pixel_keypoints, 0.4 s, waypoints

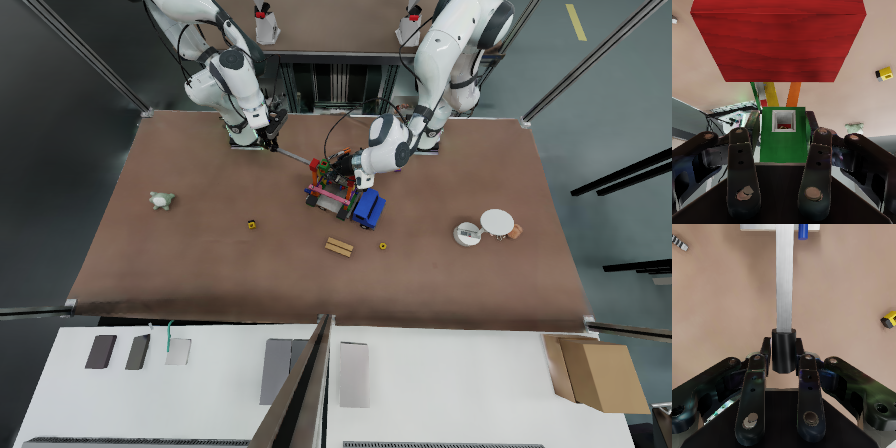R -272 -335 920, 6 38 92, -43 85 -31, 24. L -28 -221 884, -63 -5 78, -42 86 -29, 40. Camera 1053, 0 -31 -95

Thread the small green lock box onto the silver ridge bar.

R427353502439384497437389506 L513414500492424506494419493
